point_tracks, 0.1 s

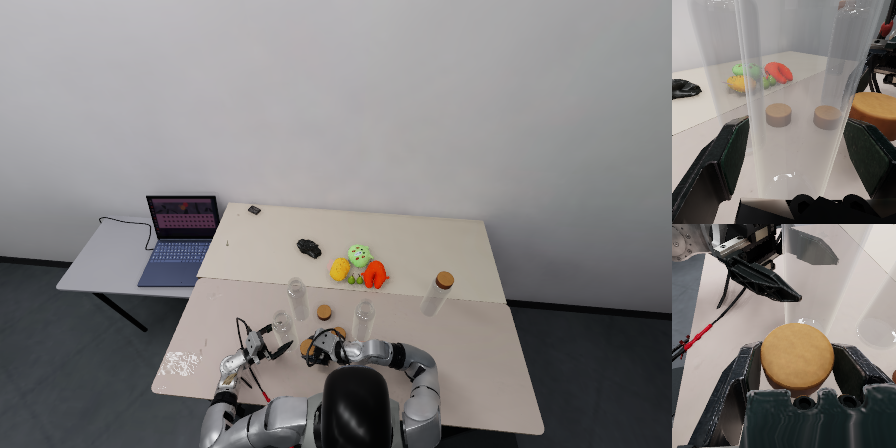R -84 366 894, -85 16 51, 24 -73 64, 48. L -156 329 914, 81 -43 40, 59 62 -52, 63. Camera 1017, 0 -64 -77
0: (342.2, 349.9, 0.833)
1: (303.8, 359.7, 0.872)
2: (310.8, 336.8, 0.916)
10: (247.5, 357.1, 0.866)
11: (291.3, 344.4, 0.892)
12: (277.7, 322.3, 0.935)

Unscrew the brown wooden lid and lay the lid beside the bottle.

0: (340.9, 356.8, 0.851)
1: (306.3, 354.2, 0.911)
2: (309.6, 346.3, 0.926)
10: (247.5, 357.1, 0.866)
11: (287.8, 338.8, 0.903)
12: (280.9, 327.5, 0.925)
